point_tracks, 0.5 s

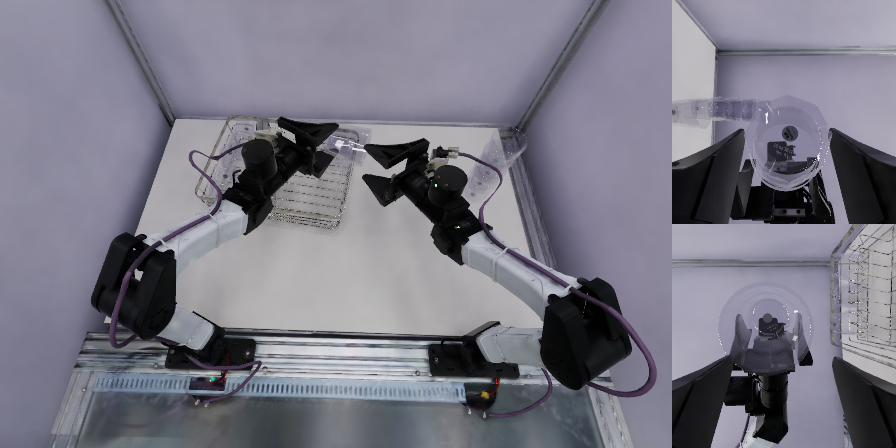R 73 -131 764, -57 -69 44, 2 53 85, 90. L -11 -184 779, 59 -69 41, 1 -51 -86, 72. Camera 889, 1 -50 -87
0: (407.7, 199.7, 0.710)
1: (372.2, 144.1, 0.717)
2: (368.9, 179.0, 0.810)
10: (295.7, 174.5, 0.730)
11: (330.7, 123.6, 0.740)
12: (330.9, 153.6, 0.819)

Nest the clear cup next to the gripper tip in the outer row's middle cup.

0: (408.9, 197.9, 0.707)
1: (374.5, 141.0, 0.711)
2: (370.0, 175.9, 0.805)
10: (295.7, 175.5, 0.733)
11: (329.9, 128.9, 0.755)
12: (329.7, 151.7, 0.815)
